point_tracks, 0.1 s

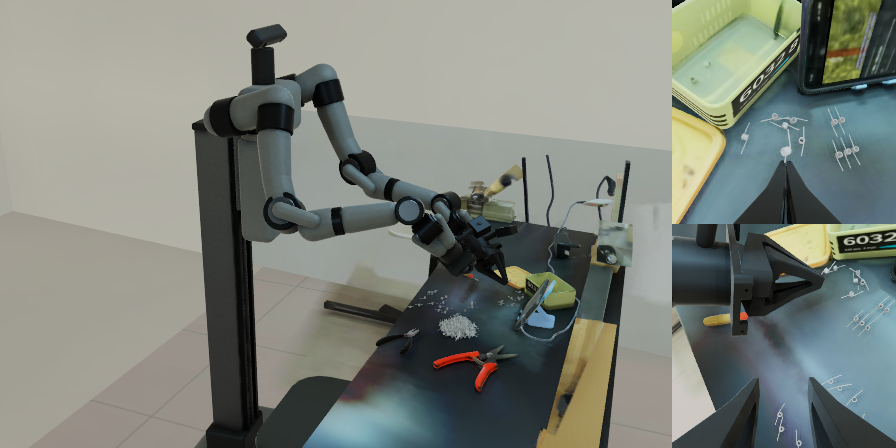R 310 99 1809, 49 37 79, 49 63 -60, 30. L 421 141 1888, 53 79 -31, -62 11 -78, 1. Base. Camera 816, 0 -94 -34
0: (446.2, 247.8, 1.714)
1: (458.7, 258.2, 1.824)
2: (471.1, 272.2, 1.793)
10: (475.5, 242.2, 1.925)
11: (501.7, 281.0, 1.880)
12: (505.4, 279.7, 1.896)
base: (0.000, 0.000, 0.000)

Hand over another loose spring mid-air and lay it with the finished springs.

0: (440.0, 246.0, 1.720)
1: (451.4, 261.7, 1.827)
2: (464.7, 274.2, 1.794)
10: (474.6, 247.2, 1.917)
11: (502.3, 286.3, 1.883)
12: (505.8, 283.9, 1.898)
